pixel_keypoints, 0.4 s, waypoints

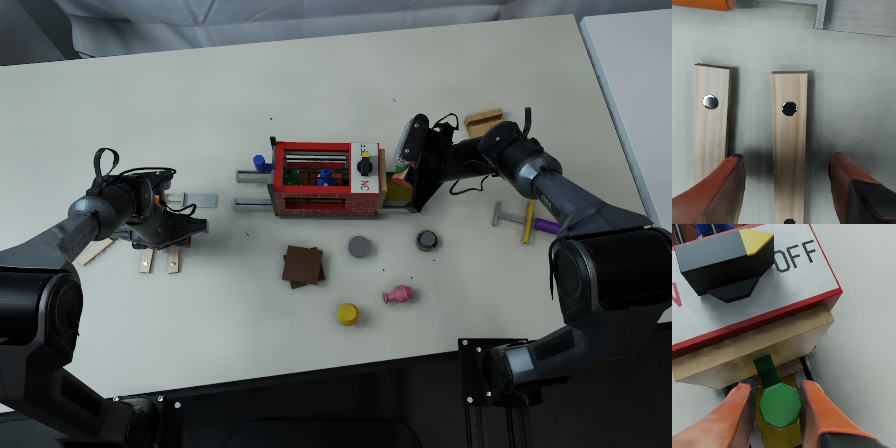R 114 -91 841, -54 4 84, 40 -87 30, 19. L -301 31 883, -2 33 94, 100 -8 4, 44. Camera 869, 2 -33 -94

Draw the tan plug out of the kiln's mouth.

R648398492590424495595405490 L316494507354526505322529506
